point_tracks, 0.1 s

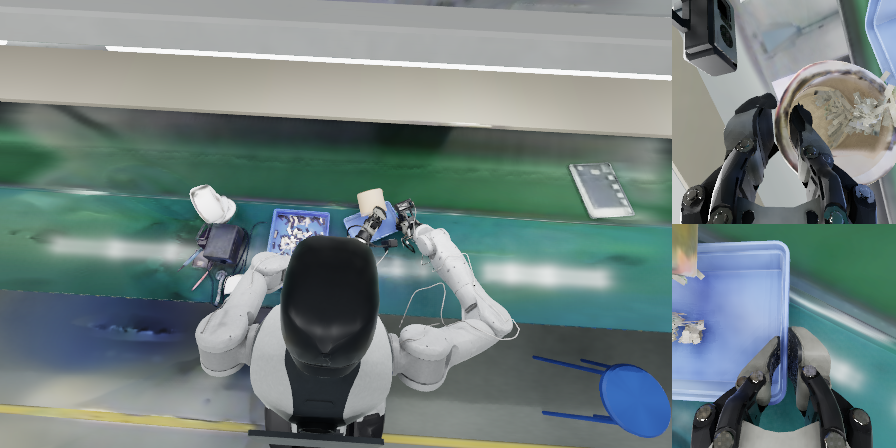R 271 -22 1285, -35 -36 86, 91 -37 21, 6. L 175 -52 1186, 51 -81 28, -32 13 94, 11. Camera 1234, 1 -37 -93
0: (414.2, 229.4, 1.181)
1: (395.6, 220.1, 1.282)
2: (400.8, 217.9, 1.288)
10: (365.0, 235.6, 1.152)
11: (377.7, 211.7, 1.201)
12: (381.3, 210.4, 1.172)

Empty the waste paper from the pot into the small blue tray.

0: (414.1, 229.5, 1.181)
1: (396.2, 219.8, 1.283)
2: (400.2, 218.2, 1.287)
10: (365.3, 240.0, 1.166)
11: (378.6, 214.9, 1.200)
12: (381.1, 214.7, 1.181)
